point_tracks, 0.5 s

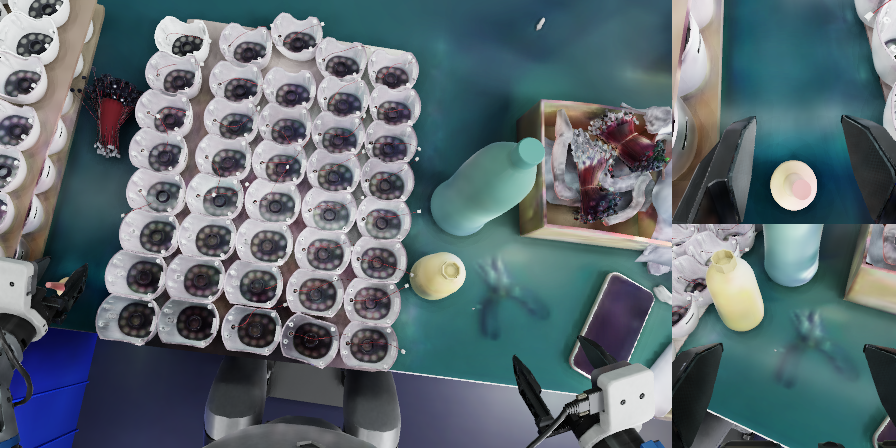R 253 152 552, -26 -64 72, 96 -24 14, 82. L -373 59 648, 11 -62 78, 98 19 1, 49. Camera 714, 6 -21 -98
0: (624.2, 456.8, 0.466)
1: (512.6, 366.3, 0.545)
2: (590.9, 342.4, 0.559)
10: (6.8, 337.1, 0.554)
11: (88.6, 271.4, 0.648)
12: (38.9, 262.1, 0.647)

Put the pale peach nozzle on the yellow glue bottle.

10: (1.7, 352.1, 0.554)
11: (83.9, 284.0, 0.648)
12: (35.0, 274.8, 0.647)
